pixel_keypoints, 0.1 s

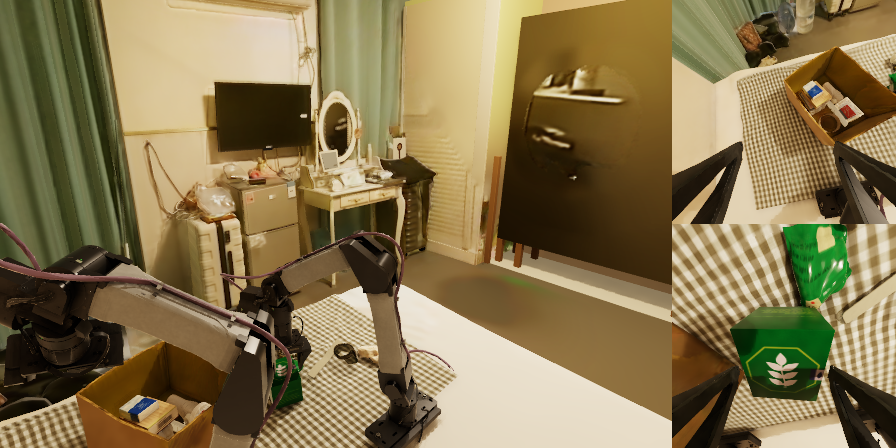R -138 370 1041, -1 95 32, 94 -10 33, 89. L -414 218 634, -40 56 73, 86 -3 50, 89. Camera 772, 0 -95 -32

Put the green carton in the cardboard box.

R444664507423732506468716507 L230668500279698502191720498
